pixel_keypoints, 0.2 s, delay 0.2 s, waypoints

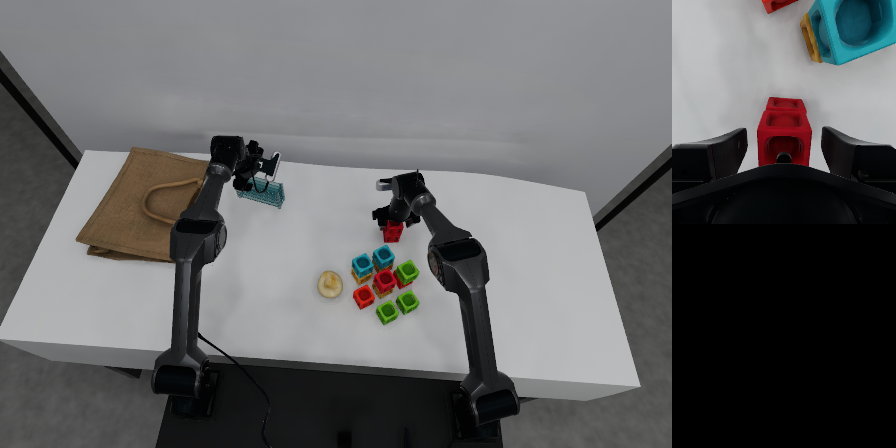R 169 0 1186, -3 44 90, -99 9 -7, 69. L -239 -150 1206, 9 15 99, 28 -95 12, 77. Camera 1101, 2 -50 -86

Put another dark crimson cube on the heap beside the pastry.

R565472502574498503541502502 L406406500424399500414449500
